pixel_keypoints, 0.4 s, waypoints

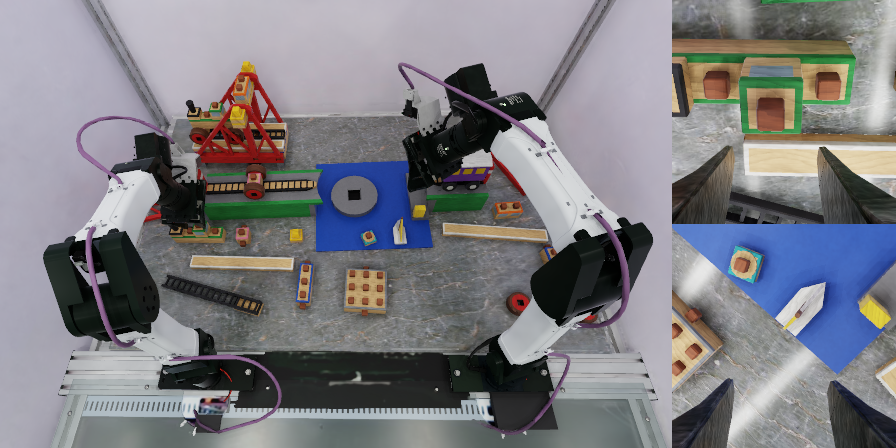R 169 -91 762, -47 17 87, 75 -44 49, 45. L -336 -4 879, 4 17 98, 100 0 -4, 39. Camera 850, -3 -49 -87

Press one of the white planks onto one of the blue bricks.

R638419516588447535618443519 L332479486368494488346493488
